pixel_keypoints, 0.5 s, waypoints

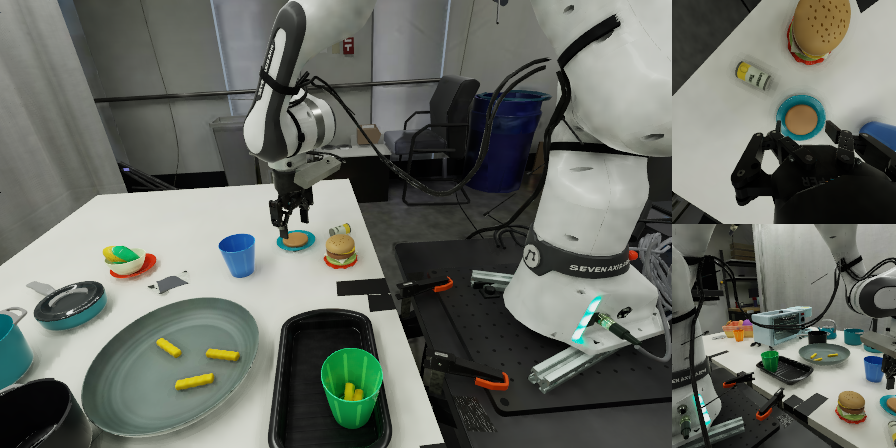R -104 12 833, 4 88 48, -52 43 -74, 78. Camera 449, -4 -88 -48

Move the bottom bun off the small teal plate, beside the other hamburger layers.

R455456516471508514448534515
